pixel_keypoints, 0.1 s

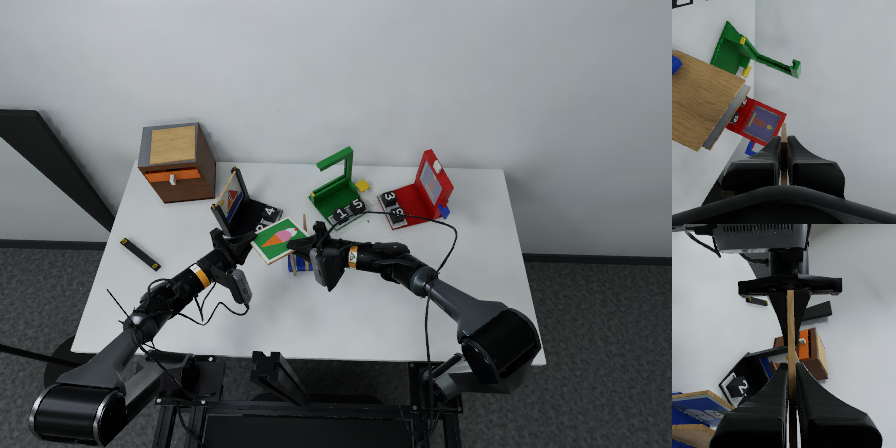R -91 50 824, -94 -11 33, -13 -78 -62, 5. L -193 34 865, 65 -54 54, -13 -77 -62, 5. Camera 1001, 1 -47 -88

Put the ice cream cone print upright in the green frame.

R510545500459538497457530502 L373569500415518503418526498
